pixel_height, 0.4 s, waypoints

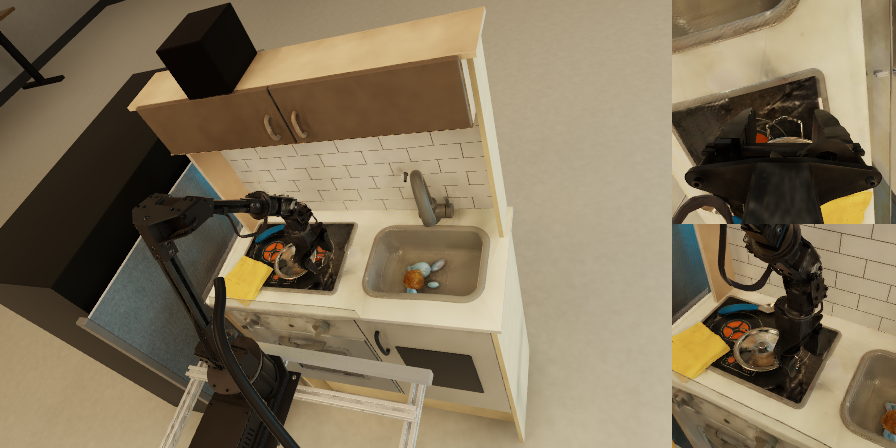R -307 709 595, -1 100 0, -52 -1 -85, 52. Camera 840, -26 70 66, 94 35 0

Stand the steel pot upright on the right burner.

R315257129501493500501
